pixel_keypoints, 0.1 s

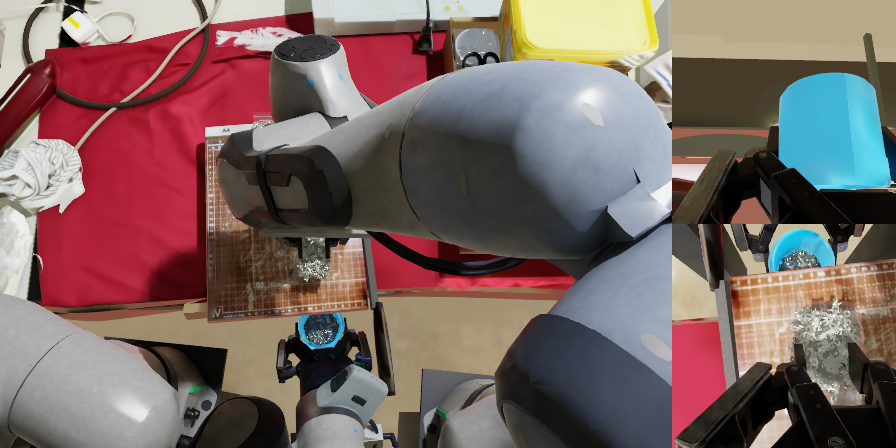R -33 38 842, -1 65 76, -100 0 -1, 36. L -24 166 913, -8 -50 86, -99 10 -3, 72. Camera 907, 0 -32 -95

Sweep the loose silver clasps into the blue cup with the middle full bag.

R470408538480496530467496531 L488733500463657500494648500
